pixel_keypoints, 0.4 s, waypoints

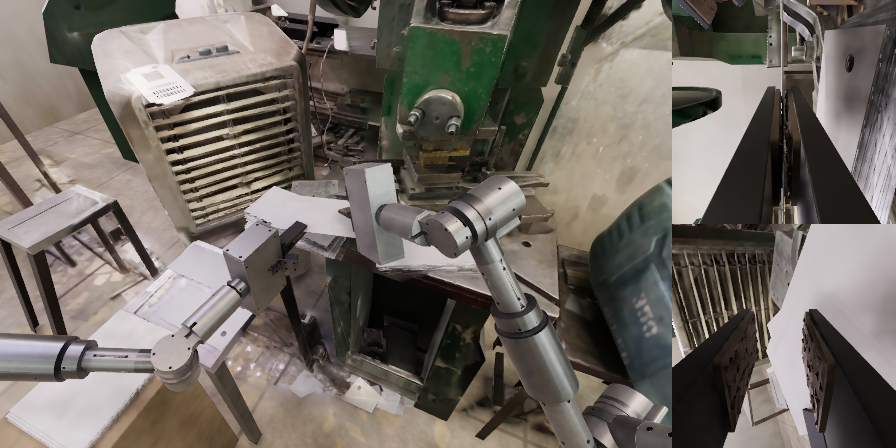R 18 -41 620, -35 -18 92, 19 95 25, 22. L -74 11 632, 51 -57 64, -1 75 66, 1. Base. Head 0 42. Camera 544, 0 -74 -67

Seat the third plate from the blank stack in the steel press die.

R630548426592480419590506432 L501576447525513460527504465 B500500500 E500500
